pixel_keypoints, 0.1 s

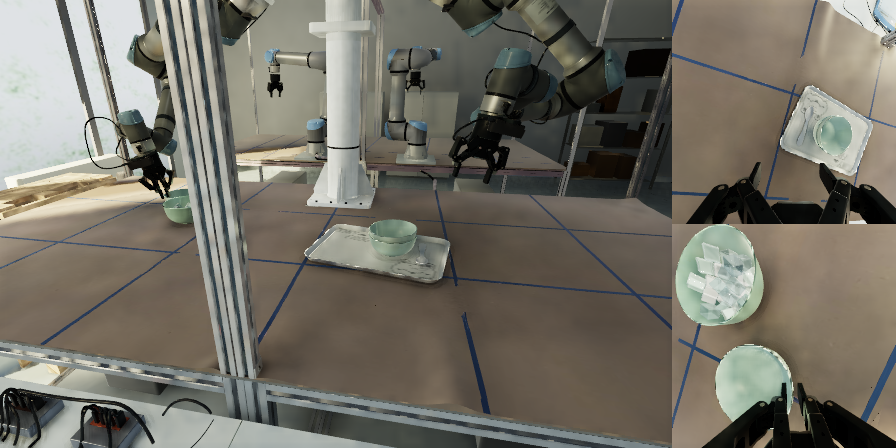R -673 -115 1376, 22 89 40, -96 26 -5, 20. L 363 -119 948, -22 91 35, -97 -18 -14, 88. Camera 458, 0 -93 -37

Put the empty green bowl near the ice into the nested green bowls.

R317412499333455498327456499 L649369500616429500650441499
